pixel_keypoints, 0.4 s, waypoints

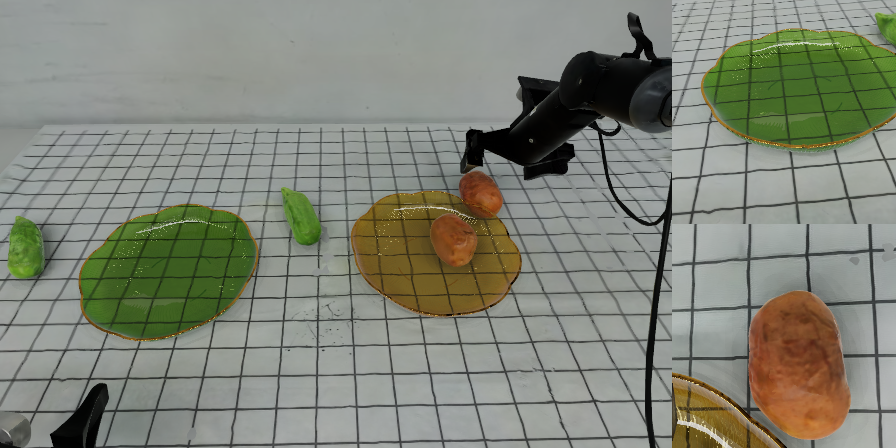R 254 -90 657, -13 28 95, 99 10 11, 99. L -266 153 370, 5 -42 90, 100 9 -1, 102. Camera 503, 0 -71 -71

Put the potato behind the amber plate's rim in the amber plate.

R674390644608448613676468596 L106912500
